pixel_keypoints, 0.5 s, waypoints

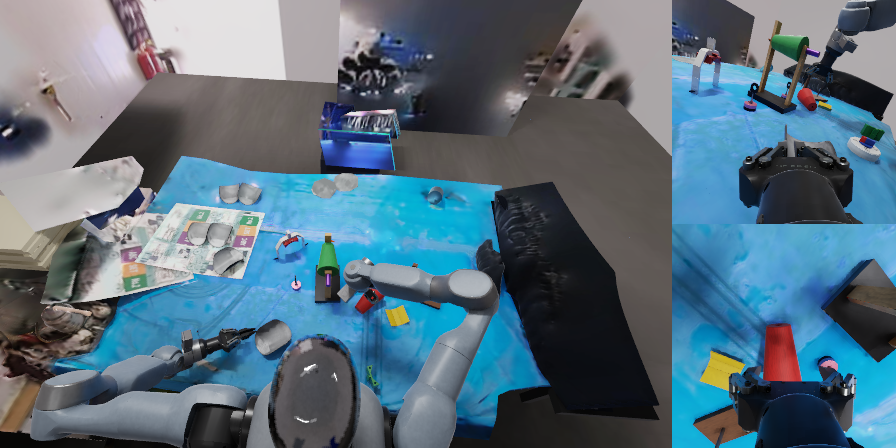R 123 285 1247, 18 41 90, -67 -62 41, 90. L -317 410 1164, 85 -16 51, 52 46 -72, 12. Camera 1242, 3 -62 -79

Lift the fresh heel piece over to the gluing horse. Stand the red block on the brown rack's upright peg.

R527602500542624498520594502 L382681499414665507413660499
